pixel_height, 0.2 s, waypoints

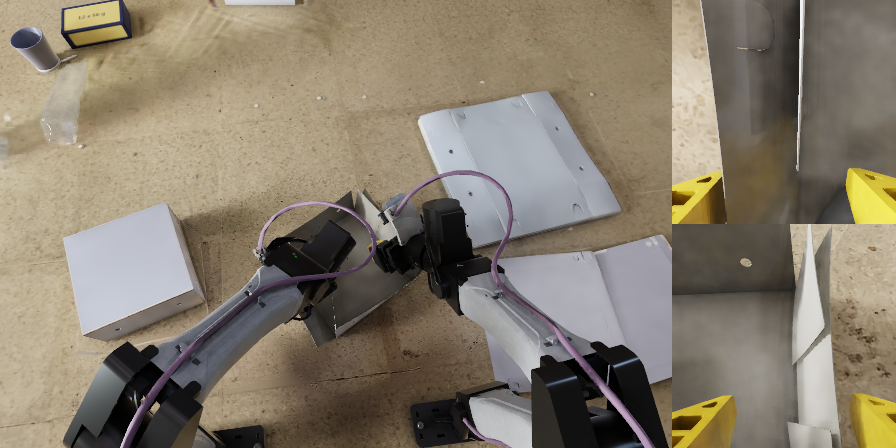R 106 735 300, -44 71 55, 80 3 59, 60. L -65 746 192, -10 98 19, 79 -3 61, 59. Camera 806, 0 91 41, 100 0 0

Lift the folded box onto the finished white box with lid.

R389238072500500500501 L301294060499500500501
